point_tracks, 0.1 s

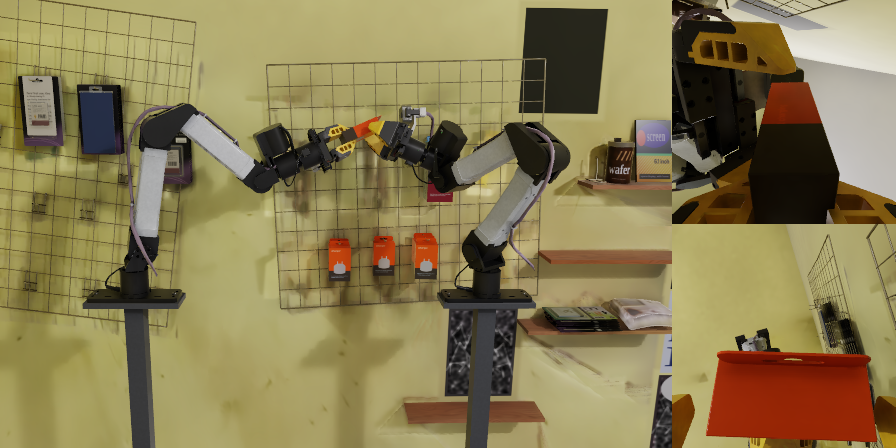R 85 -223 1512, -91 -41 -6, -9 7 99, 93. L 32 -207 1505, 90 -42 13, -42 -90 5, 22. Camera 667, 1 -98 -21
0: (416.1, 152.3, 1.519)
1: (374.8, 126.4, 1.456)
2: (367.8, 136.6, 1.568)
10: (303.8, 157.8, 1.489)
11: (345.4, 129.9, 1.506)
12: (352.8, 145.5, 1.504)

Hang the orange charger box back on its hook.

0: (413.9, 150.7, 1.521)
1: (372.4, 124.7, 1.459)
2: (365.8, 135.3, 1.572)
10: (303.8, 157.8, 1.489)
11: (346.0, 131.0, 1.506)
12: (352.3, 144.4, 1.504)
